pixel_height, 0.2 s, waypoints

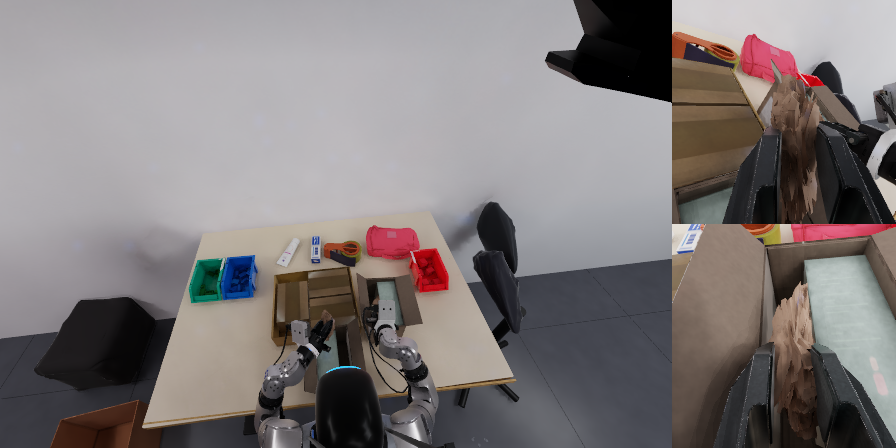R 119 871 444, -9 46 88, 99 10 5, 18. L -43 791 369, 52 10 85, 77 -49 -41, 19. Camera 1015, -2 71 70, 100 2 0

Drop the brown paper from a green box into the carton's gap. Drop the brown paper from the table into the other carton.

R377310145500500500488 L335327207491500498487
